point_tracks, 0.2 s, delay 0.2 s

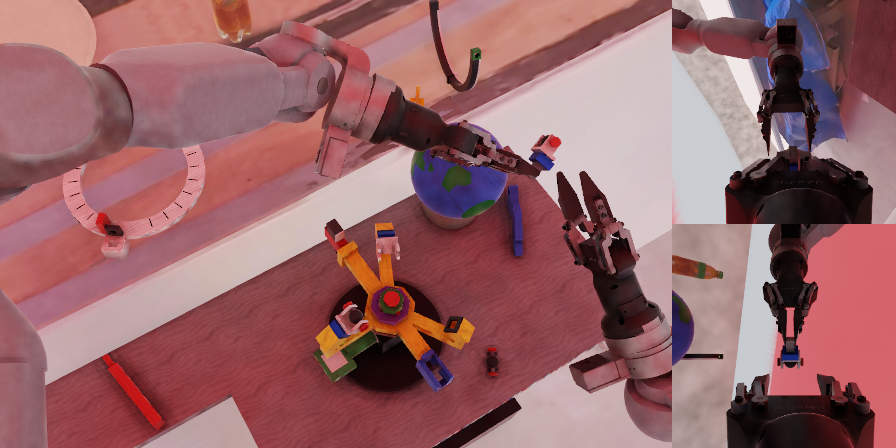R 275 -51 824, -42 -90 -11, 12 7 -99, 58. L 224 -60 820, 93 34 16, -14 -8 99, 11. Camera 882, 0 -46 -89
0: (610.9, 272.0, 0.838)
1: (557.6, 180.0, 0.863)
2: (587.7, 180.3, 0.786)
10: (435.2, 134.8, 0.801)
11: (523.6, 172.1, 0.835)
12: (534.4, 172.3, 0.805)

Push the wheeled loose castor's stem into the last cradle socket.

0: (611.0, 272.0, 0.838)
1: (557.8, 180.0, 0.862)
2: (587.6, 180.4, 0.786)
10: (440.5, 136.1, 0.800)
11: (531.3, 172.9, 0.828)
12: (538.5, 172.8, 0.808)
